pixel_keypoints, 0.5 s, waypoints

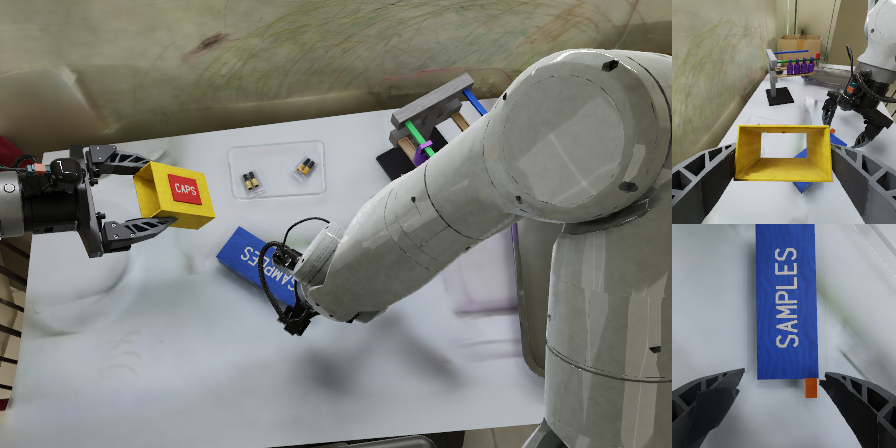R -38 112 821, -21 21 95, 57 -76 30, 78. L -233 -38 698, 83 -9 56, 32 89 -32, 71. Camera 864, 2 -35 -94

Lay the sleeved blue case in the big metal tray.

R485590506451642504489563506 L225466500330482510322433491
